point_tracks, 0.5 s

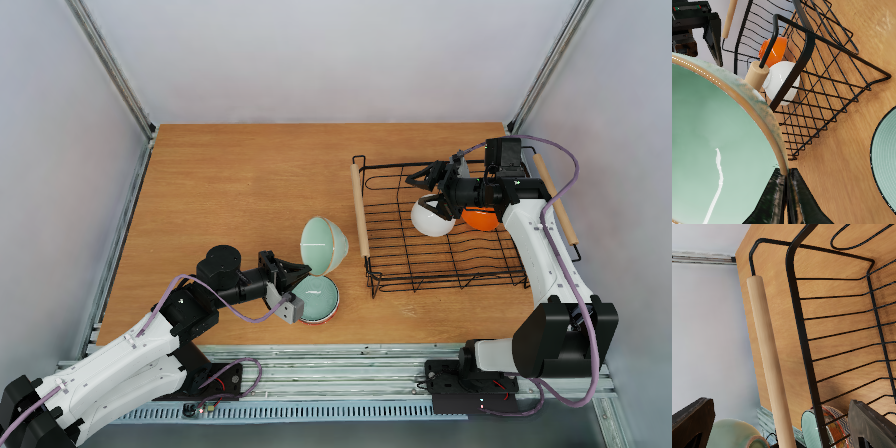R 173 -70 843, -75 -8 66, 50 59 64, 69. L -63 94 801, 86 -18 48, -13 83 54, 3. Camera 941, 1 -51 -86
0: (472.6, 192.5, 0.764)
1: (409.6, 177.0, 0.814)
2: (424.9, 203.9, 0.871)
10: (247.6, 285.5, 0.744)
11: (304.5, 274.7, 0.807)
12: (305.4, 266.0, 0.795)

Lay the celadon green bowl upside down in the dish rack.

0: (446.6, 202.6, 0.726)
1: (381.1, 185.4, 0.703)
2: (380.7, 210.6, 0.782)
10: (261.8, 271.4, 0.749)
11: (320.6, 246.5, 0.758)
12: (316.4, 238.5, 0.748)
